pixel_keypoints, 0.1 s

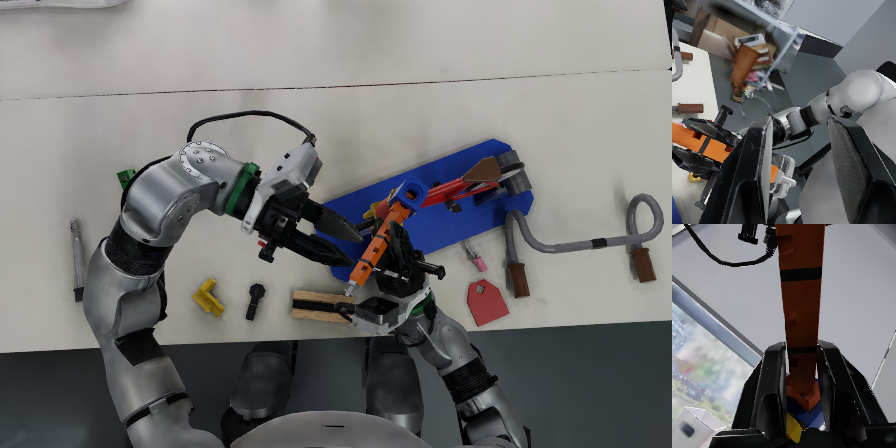R 61 4 664, -29 -73 -61, 74 23 -63, 13. L 12 25 579, 89 46 3, -32 66 -68, 27. Camera 862, -1 -15 -99

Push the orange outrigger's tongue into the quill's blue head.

R575600506548497500561503513 L409456500506558502519515497
